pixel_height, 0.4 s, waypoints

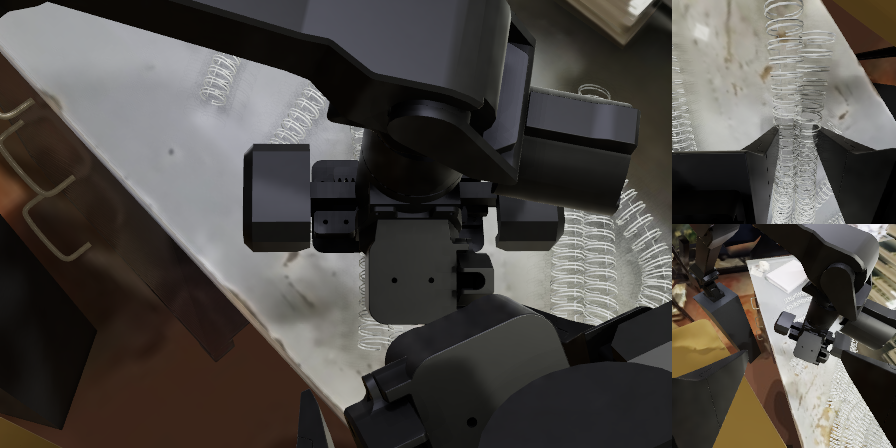R 34 437 96, -31 65 69, 91 -1 42, 86. L 36 666 235, -4 100 0, -100 -4 -2, 28. Camera 714, 0 94 34, 100 0 0

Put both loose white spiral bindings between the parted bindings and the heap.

R418370278 L407226044500520500495
